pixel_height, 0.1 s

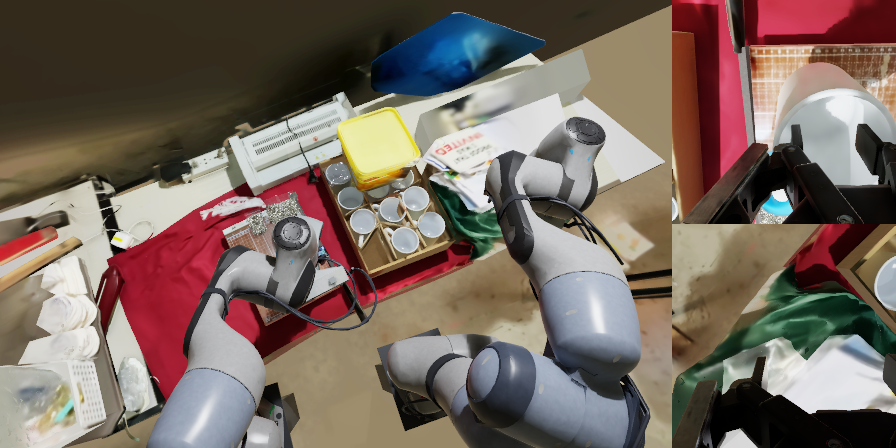R 442 920 392, 1 100 0, -93 1 38, 88. L -85 1004 242, -1 100 4, -88 1 -48, 47. Camera 1200, 0 94 35, 100 0 0

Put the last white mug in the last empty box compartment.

R506206280 L336256198496500499540
